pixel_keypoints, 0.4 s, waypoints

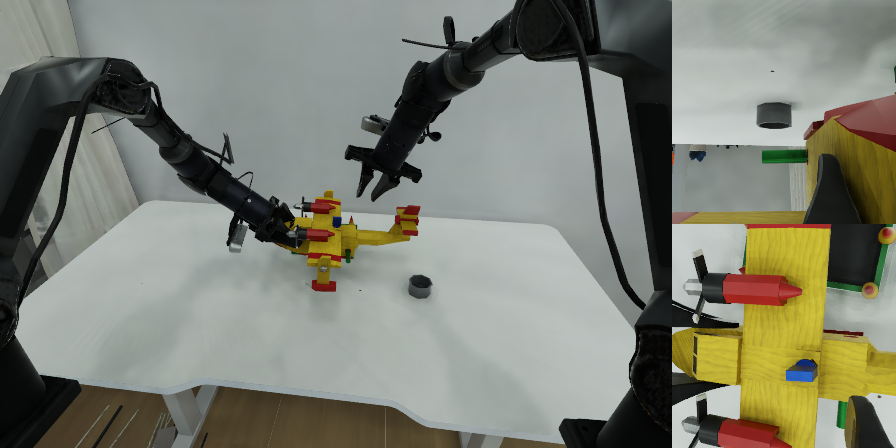R 61 -63 680, -35 64 68, 93 27 23, 24. L -84 25 735, 78 54 32, 1 -52 86, 44. Camera 511, 0 -85 -52

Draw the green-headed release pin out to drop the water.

R552393582514449576530455580 L411441537461477526462483579
